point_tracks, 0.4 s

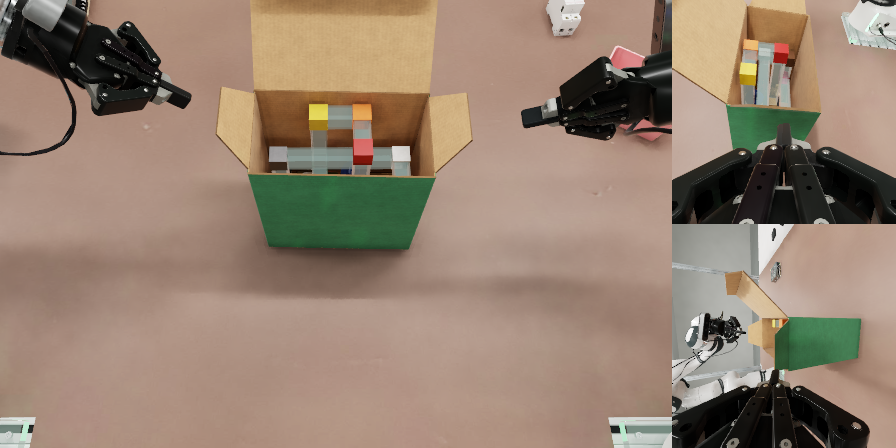R 224 -121 616, -91 15 39, 42 37 83, 0. L -181 -145 625, 79 34 51, -1 84 -54, 0. Camera 834, 1 -40 -92
0: (653.8, 91.5, 0.569)
1: (532.3, 112.8, 0.607)
2: (534.4, 122.2, 0.624)
10: (69.6, 45.2, 0.564)
11: (176.8, 104.2, 0.619)
12: (179.8, 91.4, 0.630)

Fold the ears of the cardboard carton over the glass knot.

0: (607.7, 97.4, 0.608)
1: (497.0, 119.2, 0.652)
2: (500.5, 127.5, 0.668)
10: (72.4, 72.7, 0.590)
11: (179.9, 117.2, 0.641)
12: (182.4, 103.4, 0.650)
